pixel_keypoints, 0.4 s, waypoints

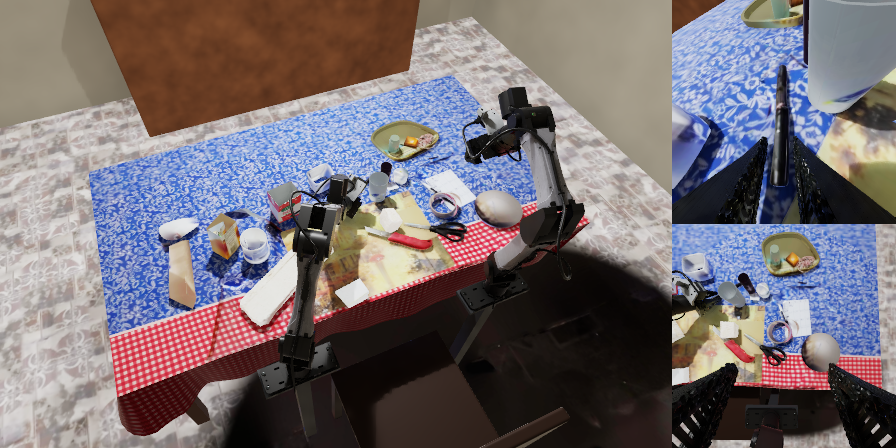R 411 -199 1281, -20 17 97, 92 -30 24, 94. L 56 -88 1581, 34 -22 92, 82 54 -17, 29. Camera 1233, 0 -60 -80

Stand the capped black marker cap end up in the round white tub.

R668373500627404499662386501 L505474503520471505511463503
